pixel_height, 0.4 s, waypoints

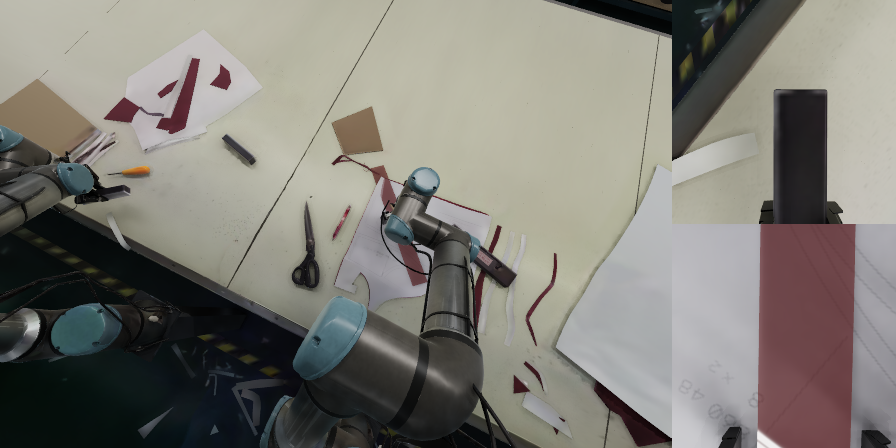R 223 913 308, 0 100 0, -96 0 -27, 72. L -787 844 376, 0 100 0, -23 0 97, 30. Camera 920, 0 95 31, 100 0 0

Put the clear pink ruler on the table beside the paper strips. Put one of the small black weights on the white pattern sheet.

R397220011500499500469 L103194076500500500478
